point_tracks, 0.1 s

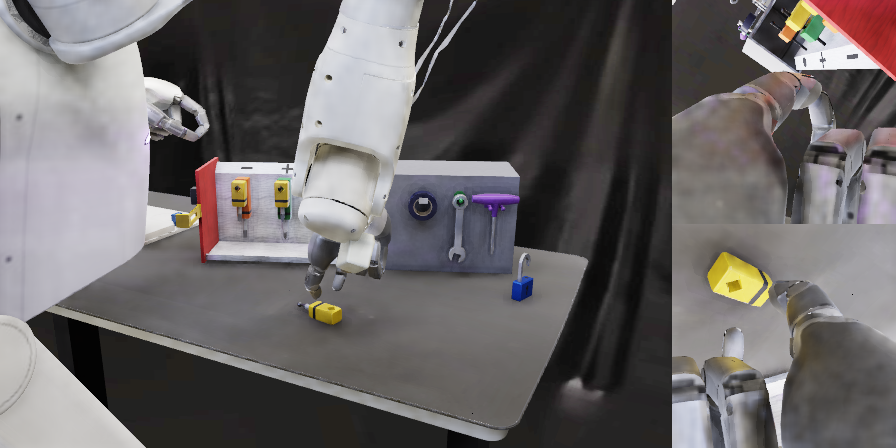R -11 92 894, -25 89 37, -62 15 -77, 36, tips -45 -77 198, -42 -120 196, -23 -77 97, -3 -80 91, 15 -86 82. L -241 -156 1119, 70 72 3, 33 -36 87, 0, tips -35 95 189, -36 99 189, -20 77 100, 0 78 93, 19 82 85. Camera 397, 0 -96 -29
0: (350.3, 212.8, 0.849)
1: (340.4, 284.9, 0.915)
2: (315.4, 293.8, 0.872)
3: (-0.045, -0.077, 0.198)
4: (-0.042, -0.120, 0.196)
5: (-0.023, -0.077, 0.097)
6: (-0.003, -0.080, 0.091)
7: (0.015, -0.086, 0.082)
10: (151.8, 86.6, 1.115)
11: (202.6, 134.4, 1.128)
12: (196.7, 137.1, 1.110)
13: (-0.035, 0.095, 0.189)
14: (-0.036, 0.099, 0.189)
15: (-0.020, 0.077, 0.100)
16: (0.000, 0.078, 0.093)
17: (0.019, 0.082, 0.085)

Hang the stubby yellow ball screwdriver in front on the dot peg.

0: (350.5, 212.8, 0.849)
1: (341.1, 284.7, 0.916)
2: (315.0, 294.0, 0.871)
3: (-0.045, -0.078, 0.198)
4: (-0.042, -0.119, 0.196)
5: (-0.023, -0.077, 0.098)
7: (0.015, -0.087, 0.082)
10: (147.8, 104.0, 1.128)
11: (199.1, 149.7, 1.138)
12: (193.5, 152.1, 1.120)
